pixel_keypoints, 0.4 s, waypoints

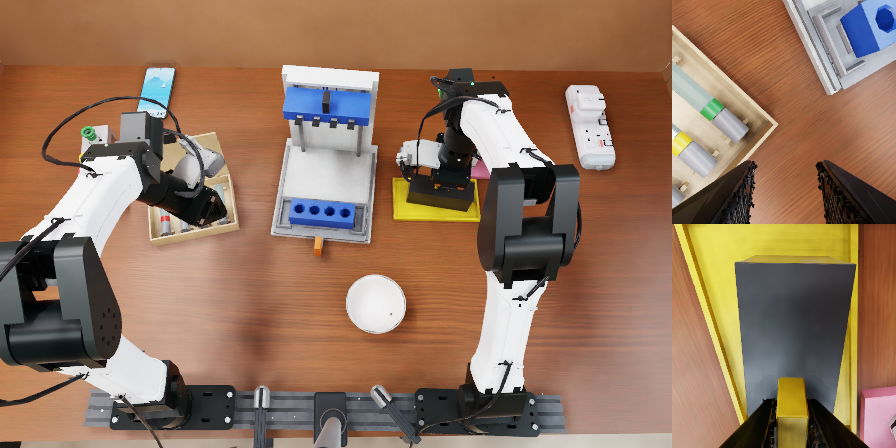R 211 -81 931, 1 42 91, 18 -89 41, 12. L -221 -27 864, 42 21 89, 80 39 -46, 29. Camera 886, 0 -41 -91

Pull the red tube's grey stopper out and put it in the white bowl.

R621389502606447504607434499 L301456499345482522322484500
